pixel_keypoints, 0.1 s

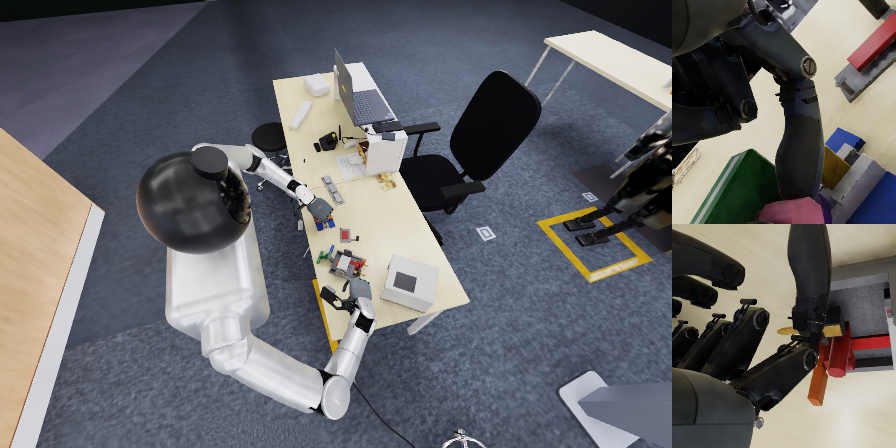R 30 285 1025, -34 51 79, 6 -83 56, 38, tips 22 90 51, 6 152 133, -22 87 78, -43 102 82, -63 120 75. L -81 -17 1279, 15 33 93, -77 -55 32, 10, tips 21 -61 64, 13 -124 130, -18 -101 59, -38 -117 63, -56 -130 67. Camera 1081, 0 -56 -83

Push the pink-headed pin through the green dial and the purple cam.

R520593500507620497508595503t500500500i500500500l500500500 L478480500483493498485495502t500500500
